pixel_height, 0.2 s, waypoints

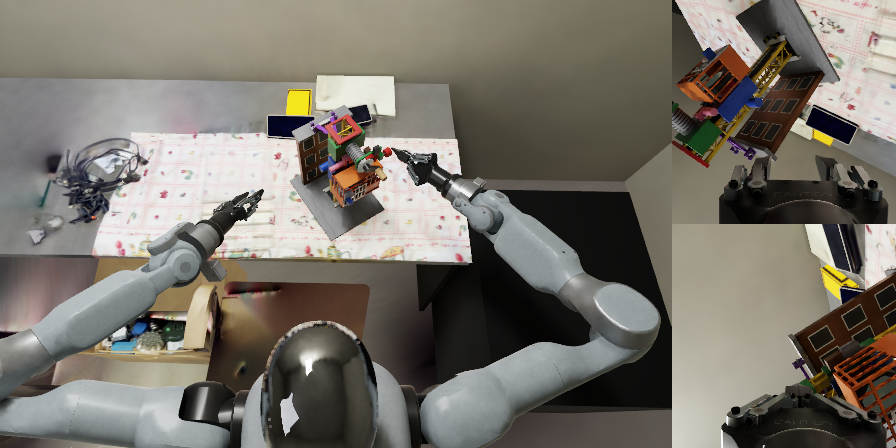R 149 916 648, -73 10 68, -31 83 -46, 0. L -208 917 517, 38 45 81, -85 51 12, 50. Camera 1221, 0 90 43, 100 0 0

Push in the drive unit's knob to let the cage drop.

R392151305500500500500 L254193304500500500500
